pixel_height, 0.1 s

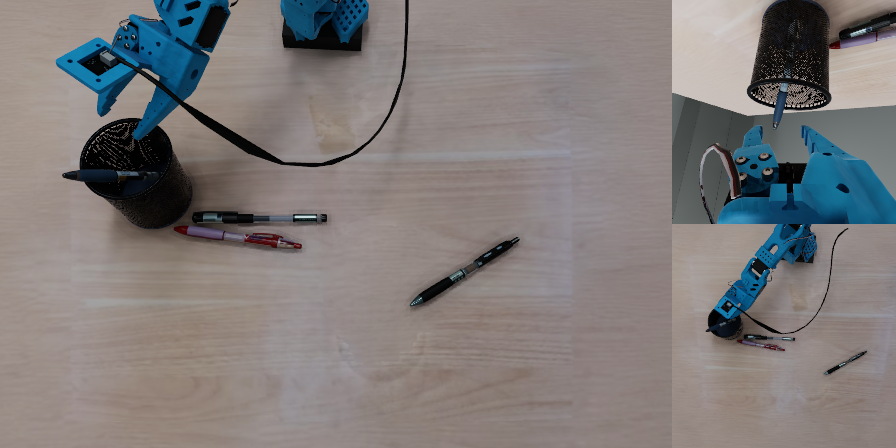R -194 405 259, -50 58 -64, 82 10 -56, 34. Camera 538, 0 93 36, 100 0 0

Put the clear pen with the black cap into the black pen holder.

R157121132522476509501
